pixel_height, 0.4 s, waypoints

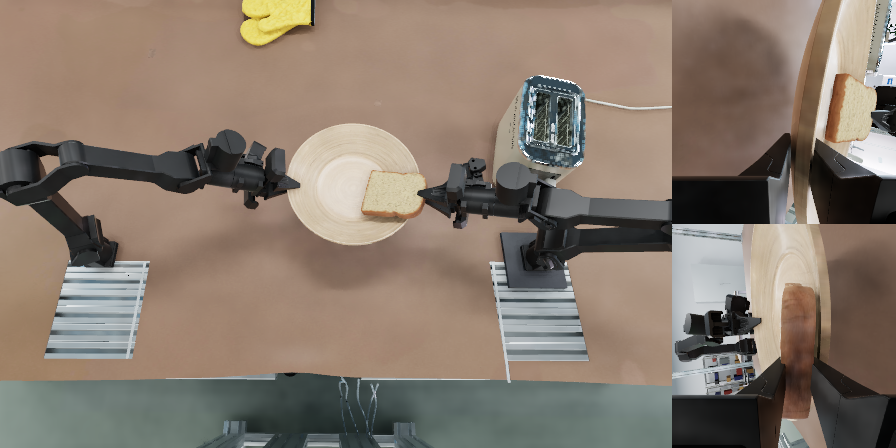R 203 774 366, -90 35 26, 35 93 -7, 15. L -80 812 405, 87 49 7, 48 -87 4, 6. Camera 946, 2 93 36, 100 -2 0

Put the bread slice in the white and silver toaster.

R450142328506515519499 L294187134500500500494
